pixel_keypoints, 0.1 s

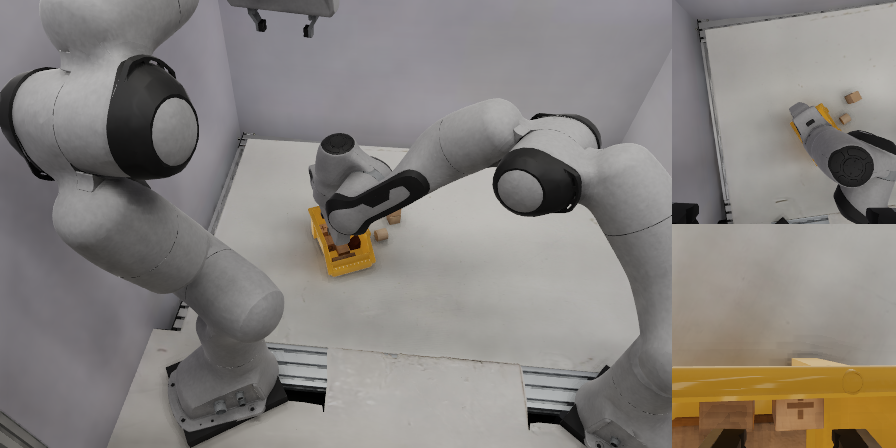R -20 -5 1254, -8 57 82, -33 -79 52, 39. L -94 -360 907, 1 67 74, 97 19 -18, 78. Camera 993, 0 -67 -74

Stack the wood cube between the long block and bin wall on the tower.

R495453502495509504488485501 L443121500
